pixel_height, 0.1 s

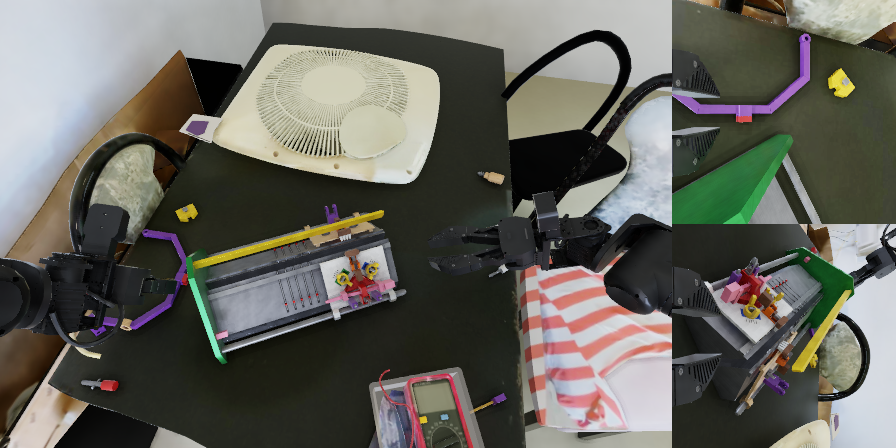R 193 635 381, -90 42 12, 13 0 99, 36. L -334 647 319, -3 90 43, 99 9 -12, 29. Camera 750, 0 82 58, 100 0 0

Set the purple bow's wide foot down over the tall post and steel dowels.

R435252115500500500501 L160290083499500500501
